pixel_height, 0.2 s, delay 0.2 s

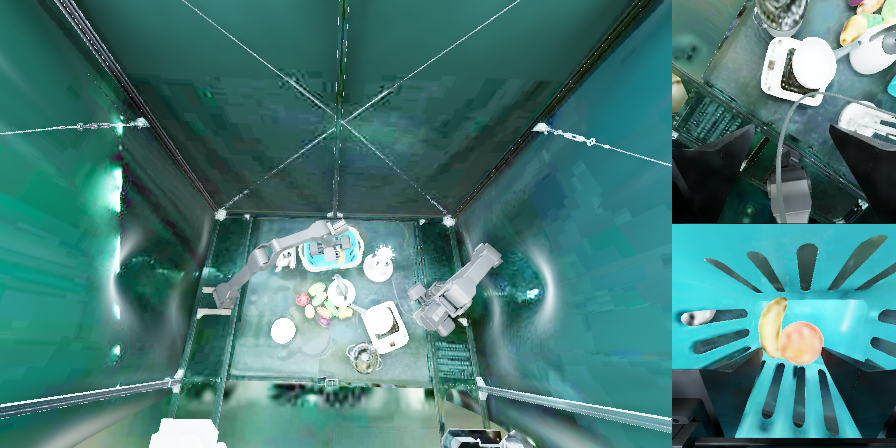R 14 1203 446, 21 98 -3, -97 20 -12, 69. L 343 1045 147, -17 98 -7, -58 -4 81, 86. Camera 1262, 2 90 44, 100 -2 0

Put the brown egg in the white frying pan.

R334249101505501490501 L422313216500500500500
